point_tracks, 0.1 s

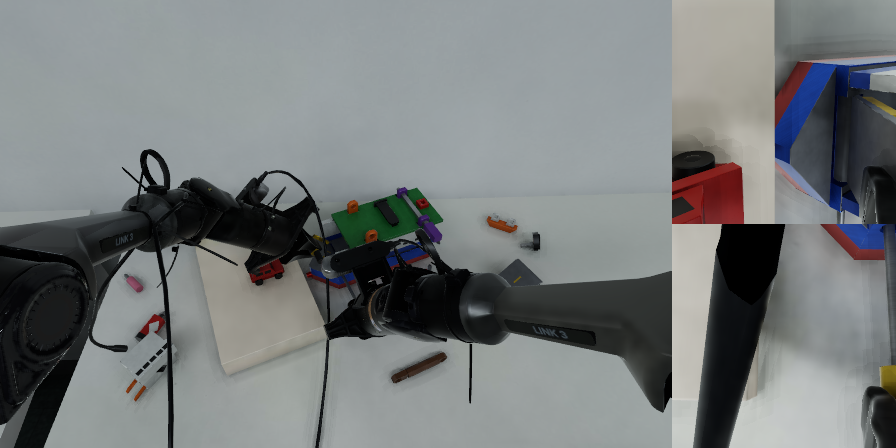R 43 135 620, -16 26 95, 92 -30 24, 12. L -39 36 659, 56 25 79, 69 -67 -29, 4. Camera 585, -3 -68 -73
0: (387.3, 309.3, 0.506)
1: (355.0, 318.7, 0.616)
2: (374.8, 311.0, 0.624)
10: (257.0, 228.4, 0.564)
11: (316.3, 241.5, 0.655)
12: (306.0, 251.4, 0.662)

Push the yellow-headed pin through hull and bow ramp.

0: (386.4, 307.7, 0.509)
1: (358.1, 315.6, 0.620)
2: (370.2, 310.9, 0.625)
10: (256.9, 228.4, 0.564)
11: (315.3, 242.4, 0.656)
12: (306.8, 250.6, 0.662)
